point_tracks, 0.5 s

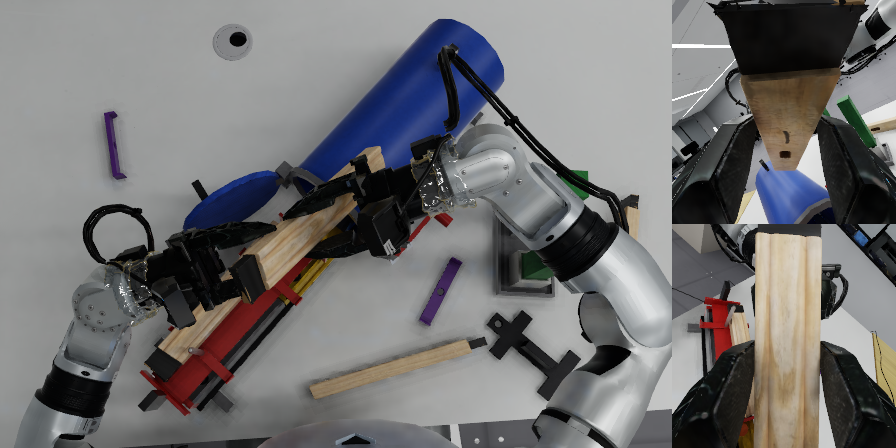R -30 8 567, -92 34 22, -40 -85 -34, 36. L -59 23 558, 94 -26 -22, 33 86 38, 35. Camera 839, 0 -23 -97
0: (427.0, 186.7, 0.541)
1: (316.0, 257.5, 0.576)
2: (291.0, 206.2, 0.557)
10: (155.8, 281.5, 0.585)
11: (282.2, 274.8, 0.569)
12: (259.9, 223.6, 0.548)

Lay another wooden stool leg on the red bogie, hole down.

0: (426.9, 186.4, 0.543)
1: (312.5, 248.7, 0.577)
2: (294.9, 211.7, 0.563)
10: (155.7, 282.5, 0.585)
11: (285.1, 281.8, 0.571)
12: (255.6, 216.0, 0.545)
